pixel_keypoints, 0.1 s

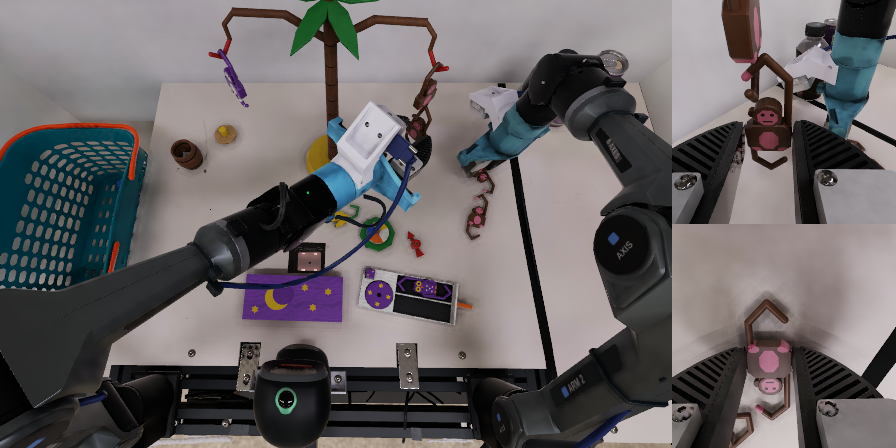R 294 -115 620, 1 28 96, 93 -37 10, 31. L 113 -135 460, 72 -53 43, 66 72 -21, 30. Camera 583, -1 -28 -96

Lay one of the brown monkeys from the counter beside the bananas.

R675367500633421500653410500 L517419507582382510561352508
